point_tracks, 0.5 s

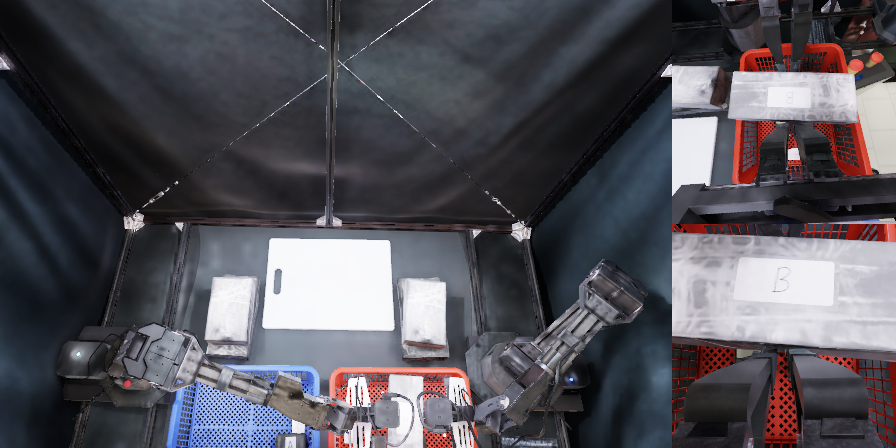R 201 433 1015, -56 40 73, 0 -88 48, 0. L 104 432 1016, 65 34 68, 1 89 -46, 0. Camera 1255, 3 -46 -89
0: (468.3, 413.8, 0.928)
1: (427.0, 423.8, 1.010)
2: (426.2, 414.0, 1.020)
10: (348.7, 414.8, 0.934)
11: (383.1, 423.0, 1.011)
12: (382.6, 413.2, 1.020)

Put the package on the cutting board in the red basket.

0: (469.1, 419.7, 0.923)
1: (426.6, 428.8, 1.005)
2: (425.7, 419.0, 1.014)
10: (351.9, 420.3, 0.927)
11: (388.3, 428.6, 1.000)
12: (387.8, 418.4, 1.010)
